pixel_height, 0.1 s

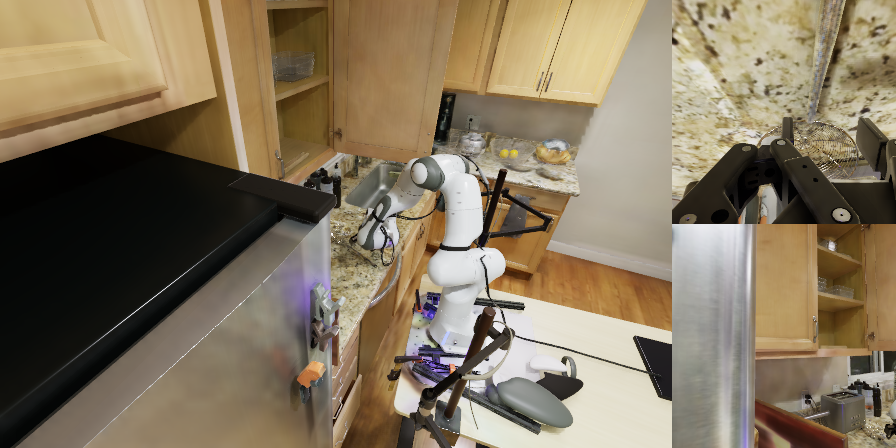R 96 1004 1301, -36 82 44, -76 2 -65, 47. Camera 1083, 0 57 82, 100 0 0

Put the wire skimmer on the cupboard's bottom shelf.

R352246038500501503499
